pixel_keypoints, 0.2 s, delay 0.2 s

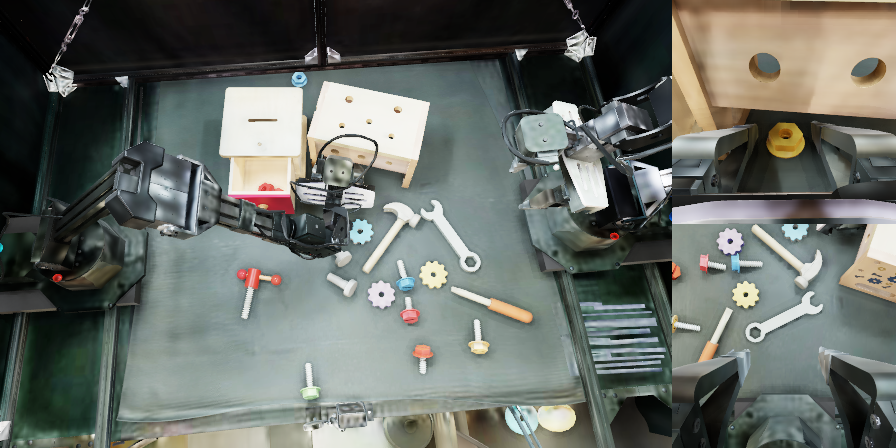R 278 -56 646, -41 33 85, -8 -94 33, 53. L 10 -131 898, 13 -79 60, 99 12 -5, 47. Camera 825, 0 -33 -94

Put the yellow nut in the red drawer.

R757387500690480498679410501 L498469508520407508492401507
